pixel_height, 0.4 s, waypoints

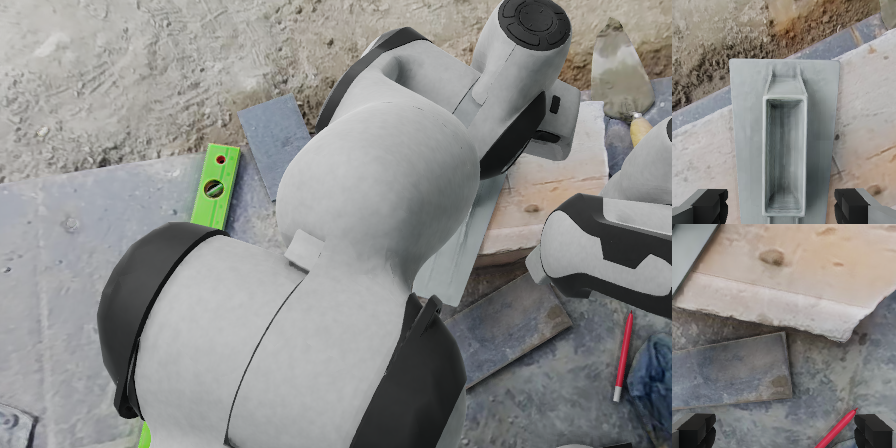R 318 925 233, -8 98 -18, 94 14 32, 78. L 184 894 387, 0 100 0, 96 0 -28, 58. Camera 1059, 0 96 30, 100 0 0

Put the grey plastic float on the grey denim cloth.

R589264135500500500500 L476153118500501500501
